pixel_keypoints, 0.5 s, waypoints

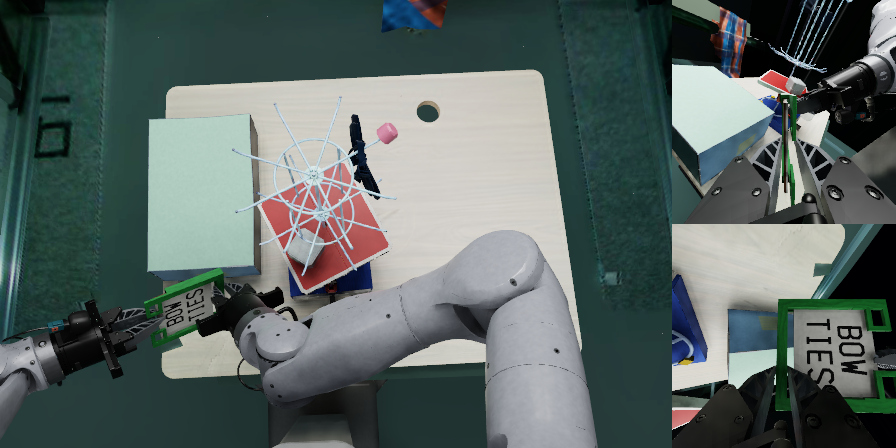R -193 107 997, -53 -33 78, -84 32 -44, 12. L -288 154 967, 85 -32 43, 52 64 -56, 14. Camera 1163, 0 -23 -97

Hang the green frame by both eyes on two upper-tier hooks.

R416644500391592497380598503 L221702480302664483296645480
